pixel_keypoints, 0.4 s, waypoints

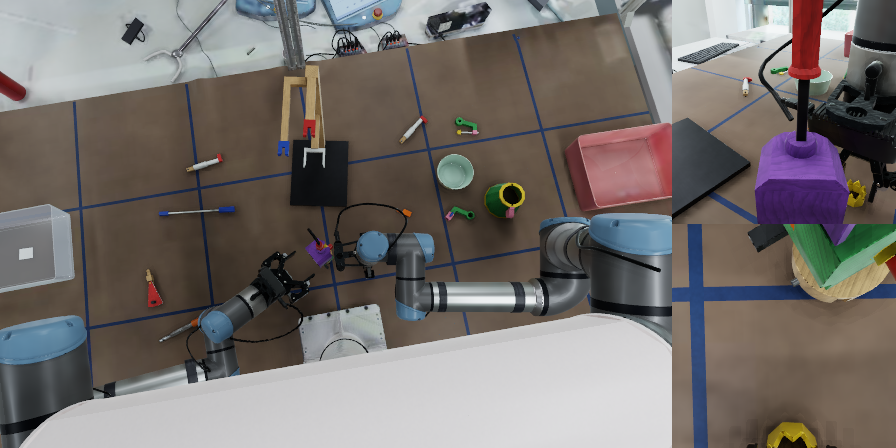R 94 110 1322, 1 18 98, -12 -98 18, 48. L -93 116 1189, 68 -46 58, 64 75 -15, 81. Camera 1347, -1 -18 -98

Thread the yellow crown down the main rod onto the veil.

R531545509530568508528533509 L437593500478578501458542500
